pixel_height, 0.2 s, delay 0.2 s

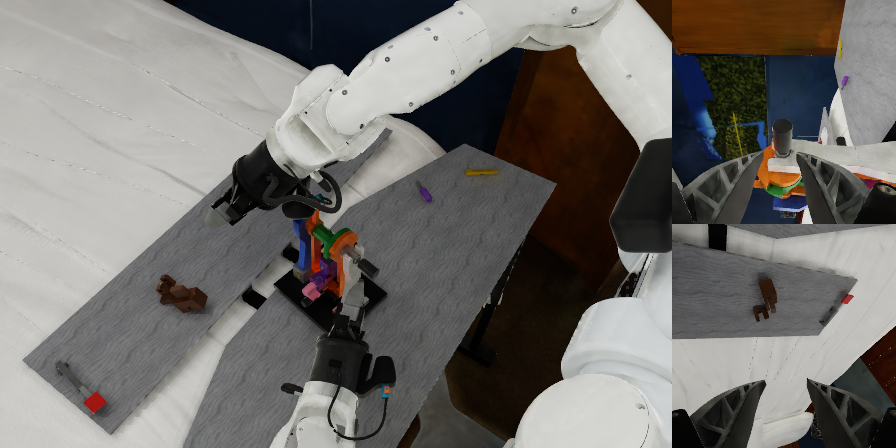R -175 625 528, -69 72 -3, -25 -29 -92, 41. L 32 736 464, 25 -6 97, 5 100 5, 28. Camera 1038, 0 78 63, 100 0 0

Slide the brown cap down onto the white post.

R203268299527487500501 L357291302500500500501
